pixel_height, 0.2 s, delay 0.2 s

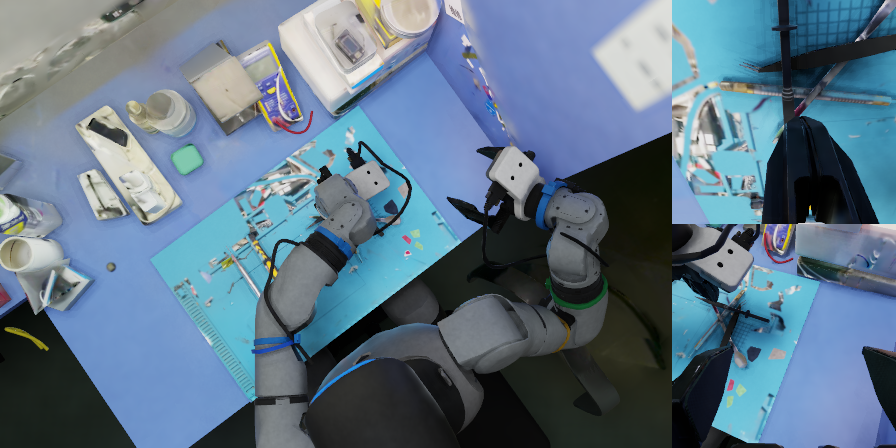R 195 792 129, -69 60 41, 54 5 84, 82. L 3 921 95, 2 100 1, 55 -1 -83, 0. Camera 984, 0 100 8, 100 0 0

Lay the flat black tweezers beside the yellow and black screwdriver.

R469177192 L339206062504499497525
